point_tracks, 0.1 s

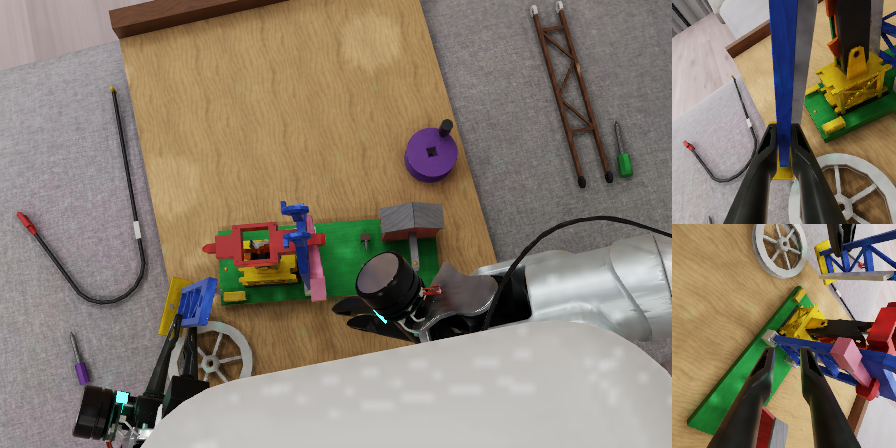R 14 81 642, -68 4 74, -59 -62 -51, 17. L -145 99 682, 5 -85 53, 92 25 31, 8. Camera 781, 0 -20 -98
0: (459.5, 324.0, 0.553)
1: (363.2, 326.3, 0.651)
2: (339.5, 303.6, 0.632)
10: (160.5, 457.2, 0.619)
11: (198.0, 331.4, 0.686)
12: (169.2, 325.3, 0.678)

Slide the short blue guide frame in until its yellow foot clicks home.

0: (457.6, 323.1, 0.567)
1: (358.3, 316.4, 0.661)
2: (346.4, 303.2, 0.650)
10: (154.9, 449.9, 0.620)
11: (187.1, 323.6, 0.686)
12: (166.1, 320.0, 0.681)
